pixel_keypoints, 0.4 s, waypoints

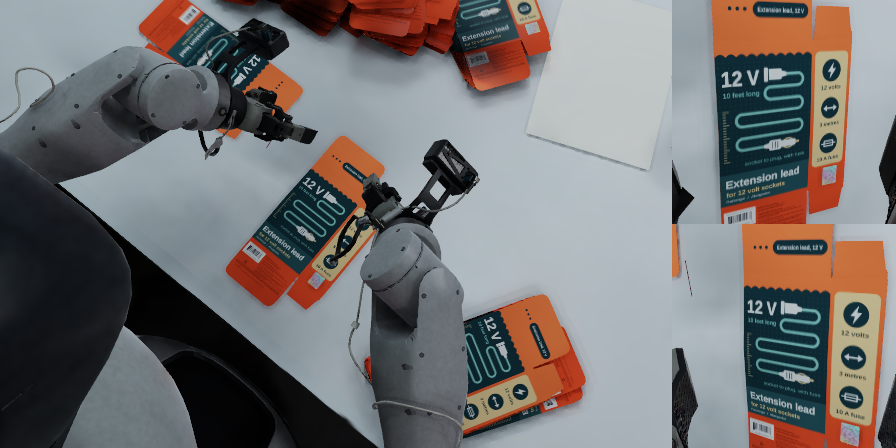R 77 -35 1067, -3 -41 91, 69 65 32, 80. L -67 -143 1095, 61 7 79, 70 41 -58, 80. Camera 1210, 0 -24 -97

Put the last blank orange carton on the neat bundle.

done
